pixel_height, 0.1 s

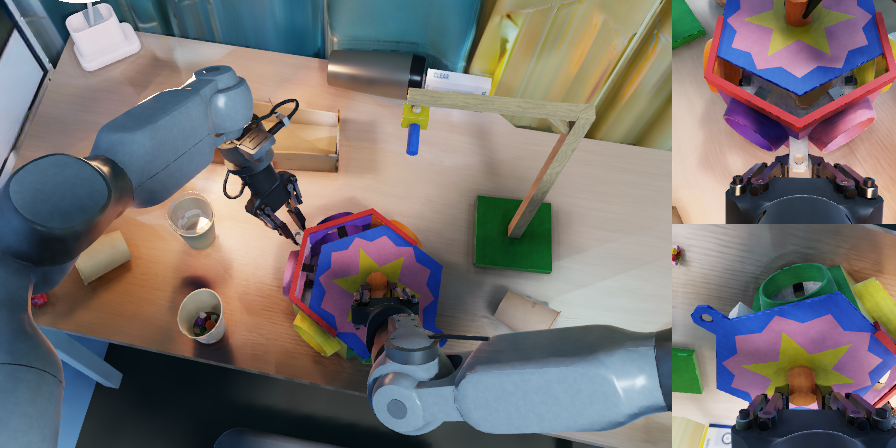R 62 967 334, -5 76 65, -100 0 -7, 30. L -62 1035 443, 39 86 -34, -66 0 -75, 22. Camera 1089, 0 91 41, 100 0 0

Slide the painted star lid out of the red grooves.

R392297120499501500470 L299236054500500500478
